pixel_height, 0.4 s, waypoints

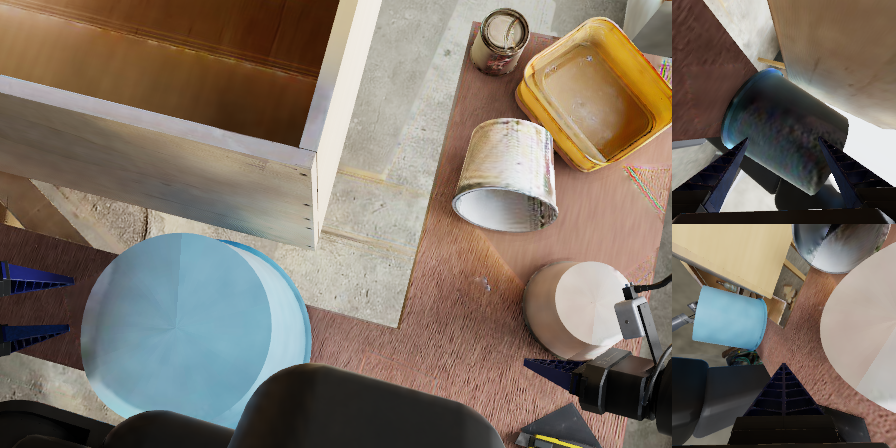R 244 972 45, -79 53 31, 61 75 27, 0. L -338 951 114, 89 42 18, 30 -84 45, 103. Camera 1083, 0 97 22, 100 0 0

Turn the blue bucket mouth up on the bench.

R532363110500500500500 L073315111482495488500
